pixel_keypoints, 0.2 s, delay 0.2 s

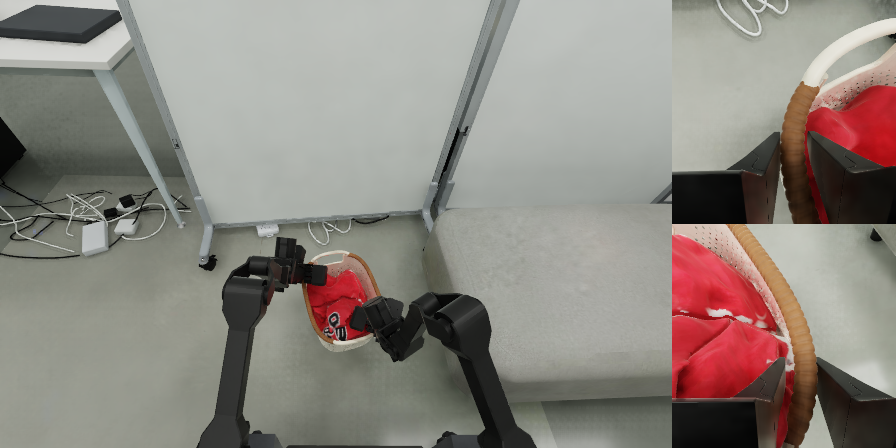R 132 286 997, 0 2 100, 95 32 -1, 15. L -98 159 1101, 28 10 95, 96 5 -29, 15. Camera 1182, 3 -66 -75

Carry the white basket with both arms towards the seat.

R574692489565668491571672490 L481589505498588504492586501
